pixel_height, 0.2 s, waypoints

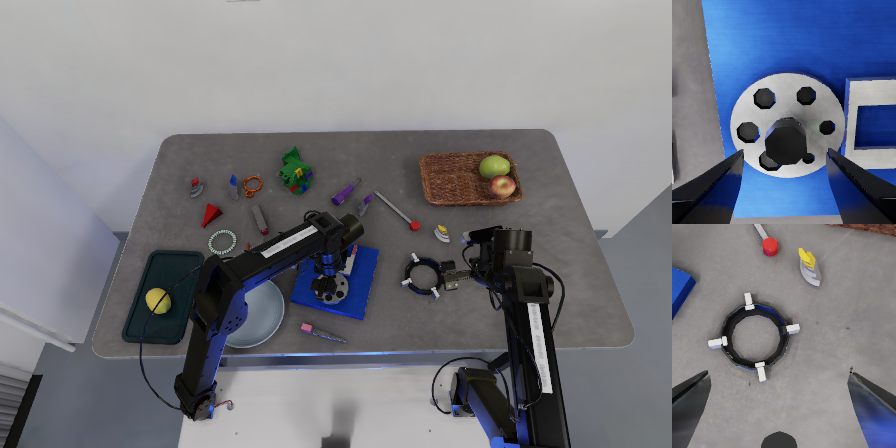R 269 770 371, -10 83 55, 98 0 18, 84. L -36 901 401, 1 100 0, 27 0 96, 50. Camera 986, -2 85 53, 100 3 0

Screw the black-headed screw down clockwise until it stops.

R467267216500500500501 L331281077499500500501
